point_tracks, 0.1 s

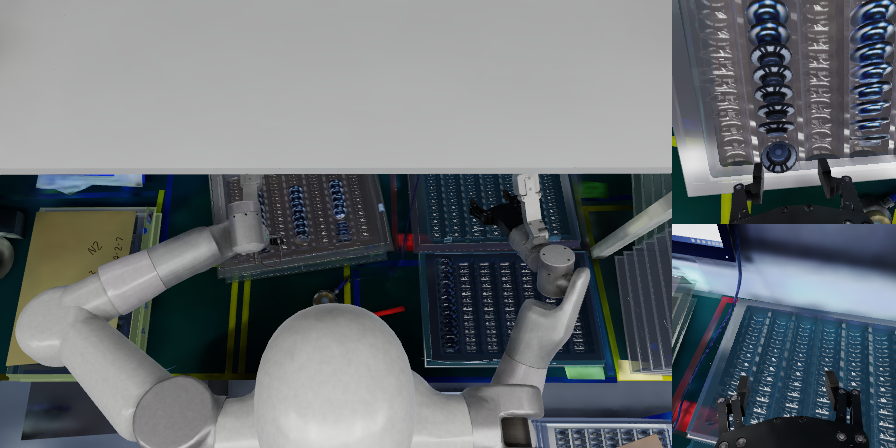R 344 -52 1131, -21 -55 81, 96 -26 8, 71. L -166 49 1173, -2 17 99, 99 -14 4, 52. Camera 1222, -1 -33 -94
0: (517.9, 230.9, 1.034)
1: (471.6, 205.8, 1.128)
2: (509.9, 195.5, 1.135)
10: (257.0, 237.9, 1.055)
11: (279.5, 243.0, 1.175)
12: (248.4, 247.4, 1.171)

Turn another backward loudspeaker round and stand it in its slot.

10: (253.5, 238.3, 1.054)
11: (276.7, 243.7, 1.174)
12: (245.4, 248.4, 1.171)
